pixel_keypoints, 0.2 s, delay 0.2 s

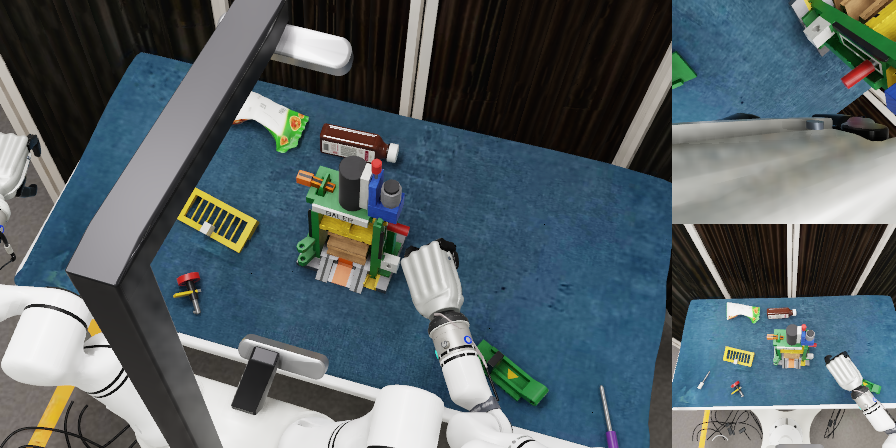R 164 78 1451, 16 -1 99, -52 -85 8, 44, tips -14 71 141, -26 131 141, -27 81 80, -45 84 77, -63 89 72. L -506 -90 1470, 24 9 97, 9 -99 7, 47, tips 11 71 142, 25 133 141, 30 85 81, 49 88 78, 67 93 74. Camera 1502, 0 -50 -87

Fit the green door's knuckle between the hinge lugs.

R634547496642584494626523498t500500500i500499500m500500500l500500500 L157403500203389500199452500t500501500i500500500r500500500
